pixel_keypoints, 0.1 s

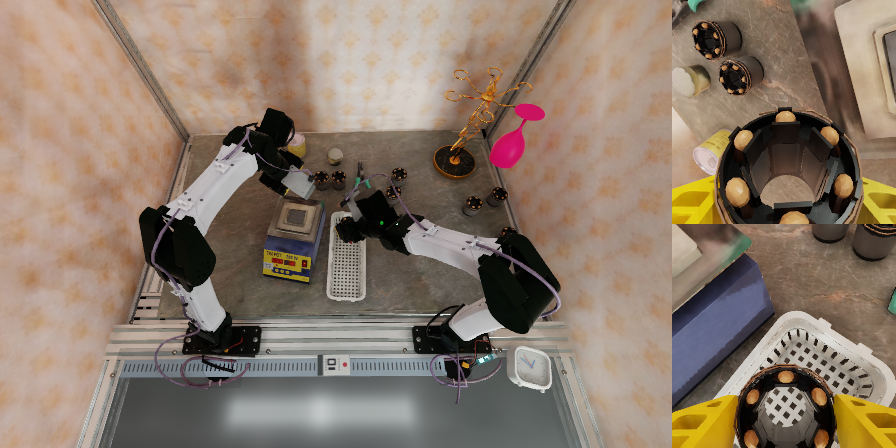R 38 -1 859, -46 -8 89, 81 -45 38, 50. L -126 -124 826, 19 14 97, -52 85 -2, 50. Camera 852, 0 -49 -87

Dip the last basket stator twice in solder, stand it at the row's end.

R540494477507493476514484460 L432397504458426492463411489
